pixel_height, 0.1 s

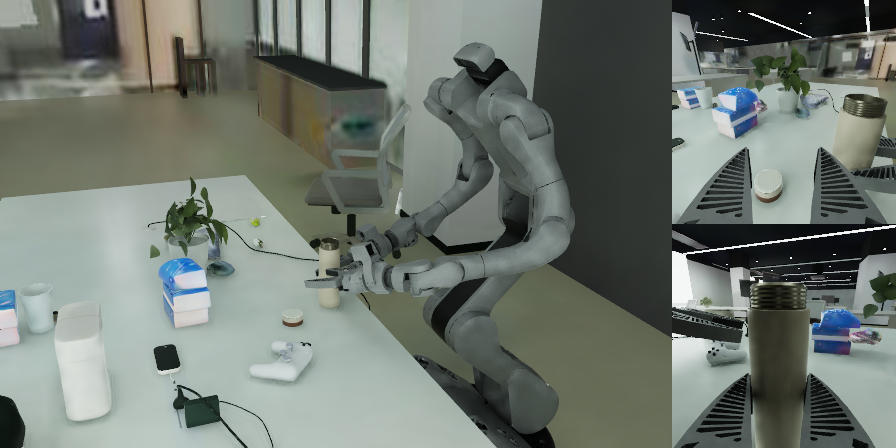R -25 826 1802, -77 20 -61, -62 0 78, 72. L -47 775 1679, -78 27 57, 59 0 81, 87. Camera 924, 0 34 94, 100 0 0

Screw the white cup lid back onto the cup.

R328276098500500500459 L311287123495491493502
